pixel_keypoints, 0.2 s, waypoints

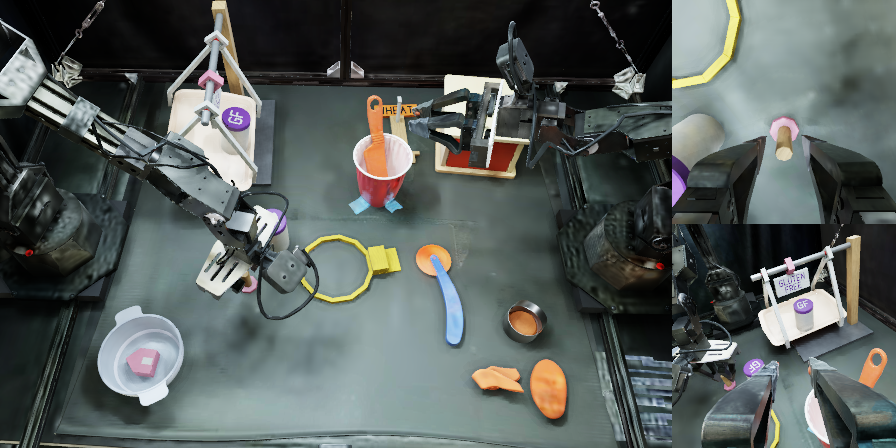R 115 -148 740, -95 -16 27, 30 -69 66, 22. L -146 85 861, 1 52 85, -51 74 -45, 32. Camera 812, 0 -52 -85

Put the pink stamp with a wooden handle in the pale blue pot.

R671357500579356498585329502 L398524500402595501419562499
